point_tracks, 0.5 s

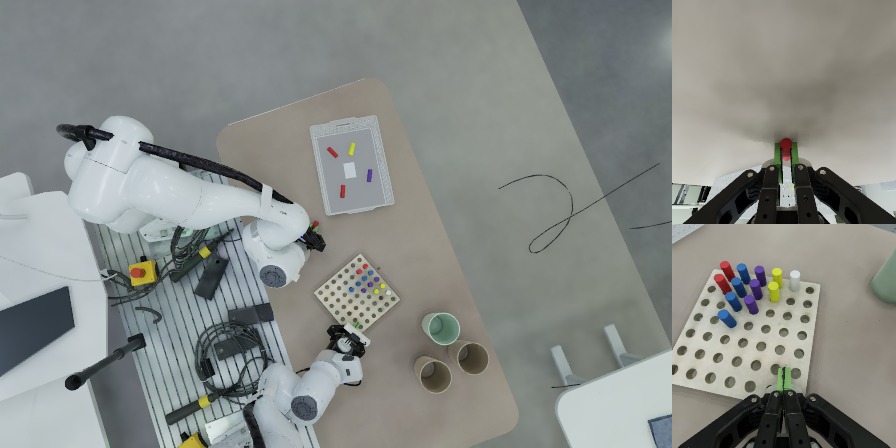R 58 311 1378, 40 -40 82, 79 61 -8, 0. L -75 18 1432, 23 -32 92, -89 -46 6, 12. Camera 1437, 0 -14 -99
0: (339.5, 351.8, 1.279)
1: (352.5, 324.6, 1.379)
2: (357.7, 328.8, 1.377)
10: (300.6, 243.6, 1.321)
11: (307.6, 227.5, 1.433)
12: (316.7, 232.1, 1.431)

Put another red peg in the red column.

0: (339.2, 352.2, 1.281)
1: (352.0, 325.2, 1.382)
2: (357.2, 329.4, 1.380)
10: (300.9, 240.0, 1.291)
11: (308.7, 230.3, 1.407)
12: (314.6, 232.8, 1.405)
